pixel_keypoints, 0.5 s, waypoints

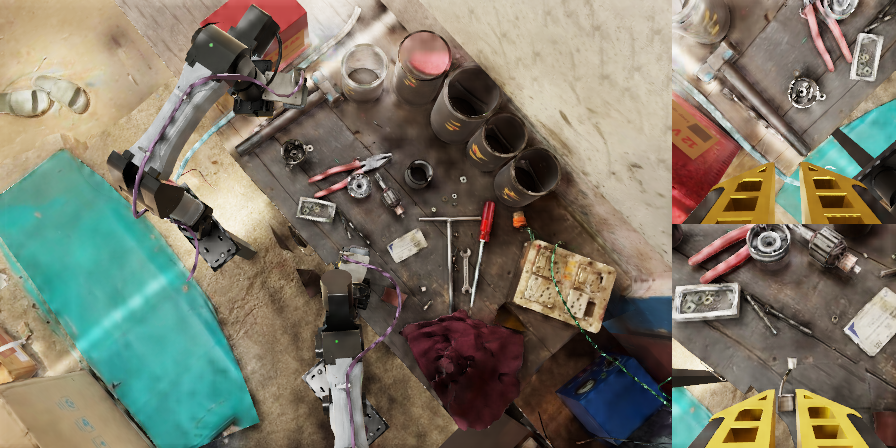R 29 93 1205, 14 -54 83, 97 23 -1, 8. L -130 -235 1099, 25 16 95, -9 99 -14, 11. Camera 1301, 0 -13 -99

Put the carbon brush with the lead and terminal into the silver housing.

R453478521463438521471442521 L409284500433330500435312500
